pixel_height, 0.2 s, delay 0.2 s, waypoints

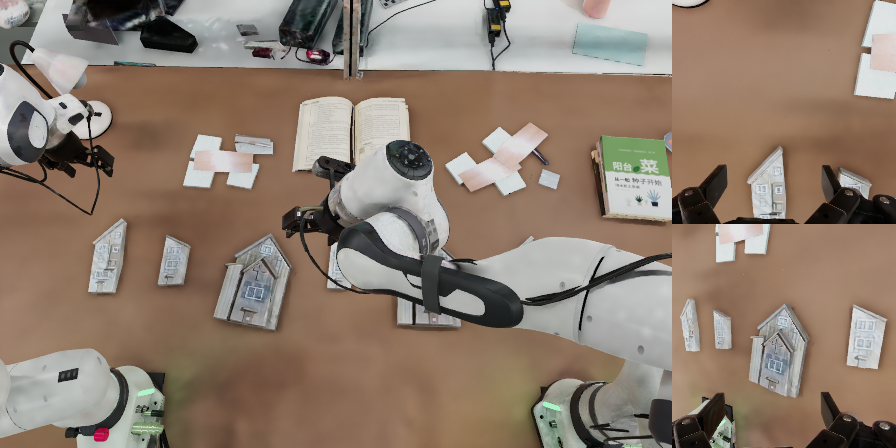R -68 843 316, -46 89 1, 89 46 0, 87. L -604 937 519, 2 100 0, 100 -2 1, 87. Camera 1129, -1 93 38, 100 1 0

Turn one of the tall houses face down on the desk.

R309238286 L094225104500495502500
